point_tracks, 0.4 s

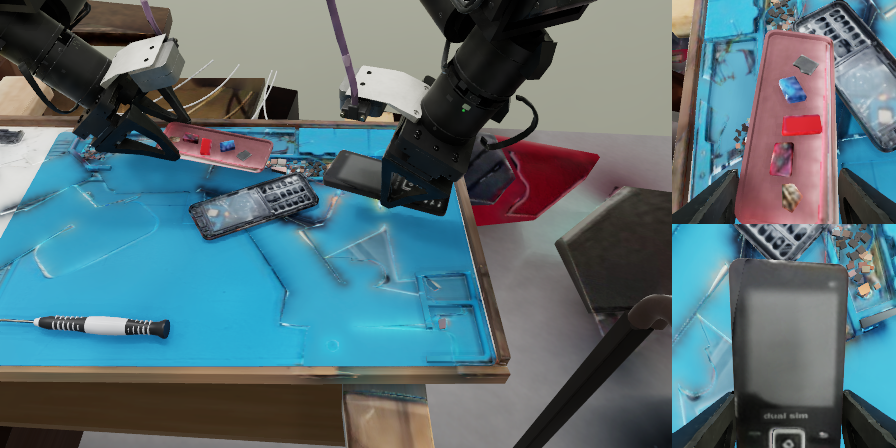R 64 -46 525, -38 52 76, 33 -70 64, 53. L -186 -103 584, 68 47 57, -4 79 -61, 52. Camera 429, 2 -66 -75
0: (466.0, 95.9, 0.433)
1: (389.4, 202.5, 0.502)
2: (406.9, 157.3, 0.548)
10: (71.8, 66.4, 0.516)
11: (165.8, 156.3, 0.562)
12: (180.7, 113.2, 0.606)

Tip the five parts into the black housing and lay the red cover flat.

0: (465.8, 96.0, 0.433)
1: (390.1, 200.2, 0.504)
2: (405.8, 159.4, 0.546)
10: (70.2, 63.7, 0.512)
11: (165.2, 152.6, 0.562)
12: (178.9, 112.7, 0.601)
